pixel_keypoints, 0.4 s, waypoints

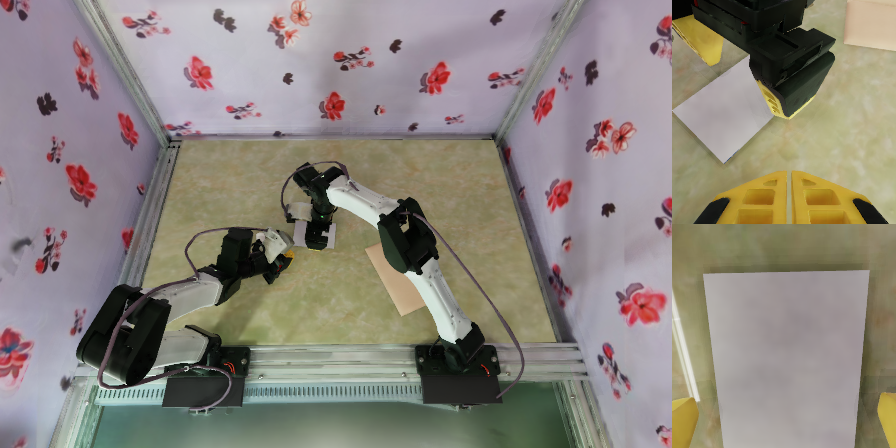R -58 18 1073, -19 49 85, 7 -86 51, 92. L -124 83 978, 67 -14 73, 59 69 -42, 0. Camera 960, 0 -51 -86

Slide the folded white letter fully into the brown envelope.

R487480510477538507482486511 L416561500456550500452542500
